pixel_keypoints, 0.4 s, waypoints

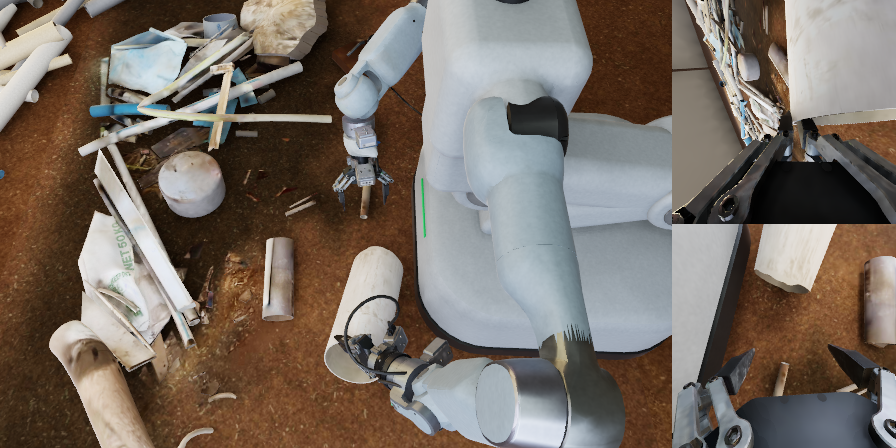R 72 -42 1393, 8 83 55, -98 16 -9, 101. L 5 235 1121, -58 -15 80, 39 81 43, 8. Camera 1304, 0 -51 -86

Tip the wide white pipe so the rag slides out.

R526413500551470500505481500 L554639494514632489511620494
